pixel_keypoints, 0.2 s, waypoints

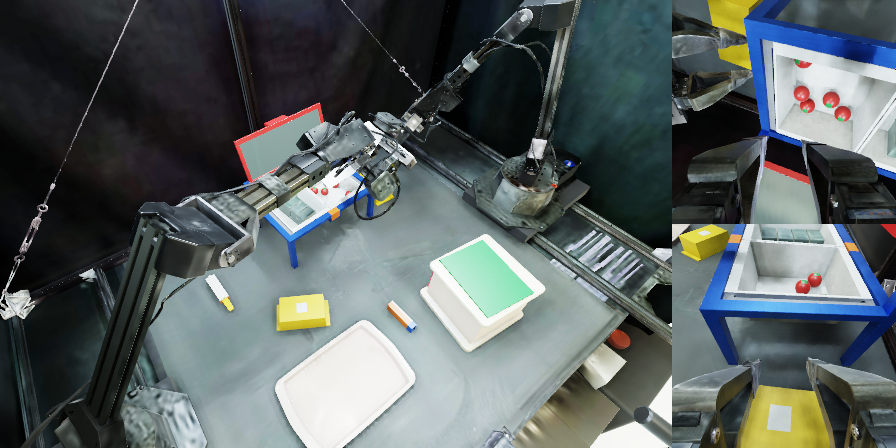R 75 -121 910, -66 74 10, -64 -63 45, 40. L 9 -135 794, -12 5 99, -70 70 -12, 27. Camera 681, 0 -65 -76

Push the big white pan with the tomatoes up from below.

R557374511534437507518419508 L512387500498417501510400499
